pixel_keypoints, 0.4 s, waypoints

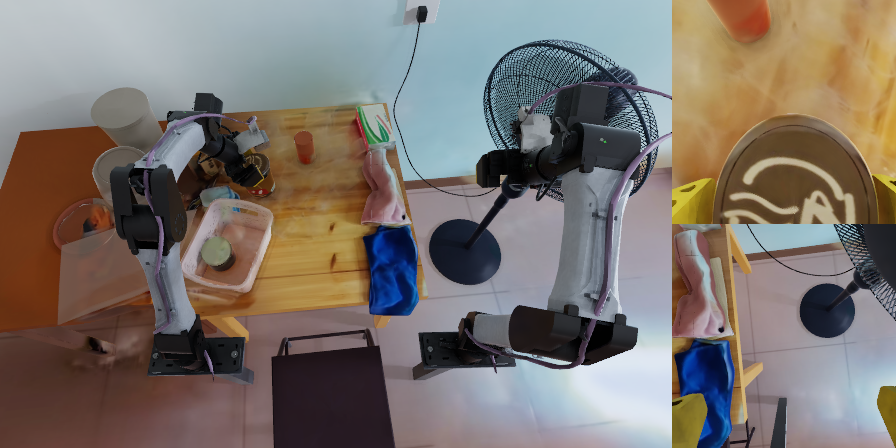R 338 -96 711, -2 -1 100, 100 -2 2, 94. L -219 -155 982, 48 21 85, 42 80 -43, 81. Camera 900, 0 -47 -89

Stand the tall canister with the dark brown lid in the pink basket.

R711412500 L385387497424429502414395493
